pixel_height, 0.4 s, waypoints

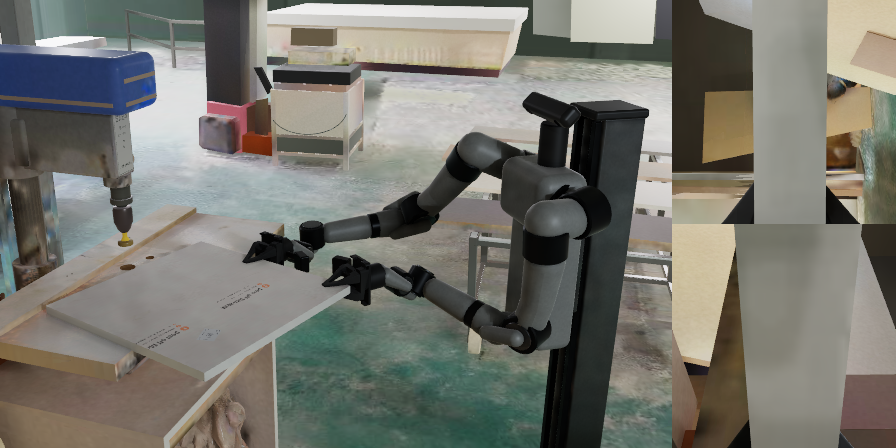R -203 708 1665, -60 0 -80, 1 -100 0, 18. L -18 709 1536, -85 1 -52, 1 100 1, 18. Base. Camera 718, 0 34 94, 100 0 0

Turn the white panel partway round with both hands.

R248265011499500500482 L329285014500502501531 B500500500
